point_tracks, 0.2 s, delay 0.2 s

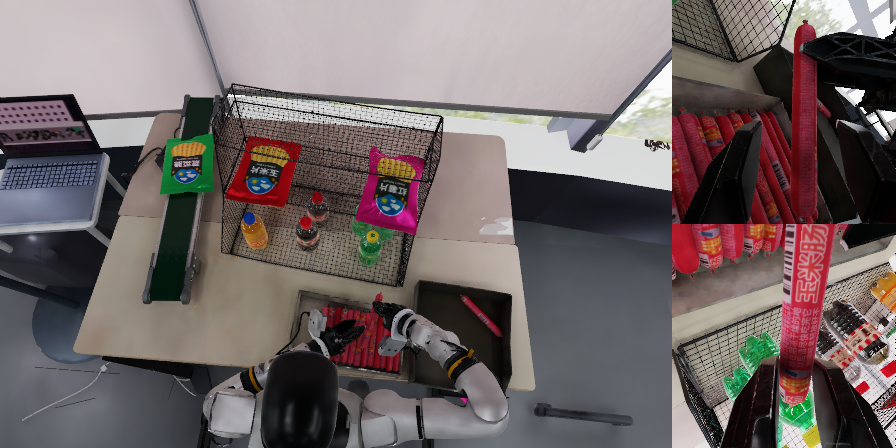R 105 201 1016, -47 -24 85, -81 -27 -53, 16. L 51 250 1010, 84 -42 34, 42 11 -90, 42. Camera 1113, 1 -44 -90
0: (408.6, 326.6, 0.914)
1: (383.9, 306.1, 1.026)
2: (372.9, 303.7, 1.007)
10: (315.2, 350.9, 0.969)
11: (362.9, 329.5, 0.982)
12: (351.1, 321.2, 1.038)

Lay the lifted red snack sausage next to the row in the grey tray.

0: (407.0, 326.5, 0.914)
1: (379.9, 305.2, 1.020)
2: (373.7, 304.1, 1.010)
10: (315.8, 351.7, 0.968)
11: (363.7, 330.6, 0.980)
12: (352.0, 322.1, 1.037)
